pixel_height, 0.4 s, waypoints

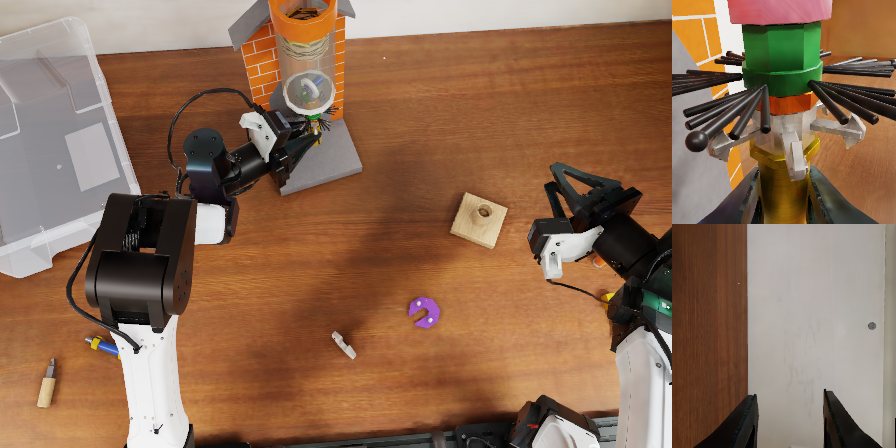R 290 652 318, -47 24 85, -4 -97 26, 31. L -38 782 469, 85 4 53, 53 2 -85, 21. Camera 893, 0 93 37, 100 0 0

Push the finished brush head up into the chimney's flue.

R557181241500500500501 L308124139497502501489
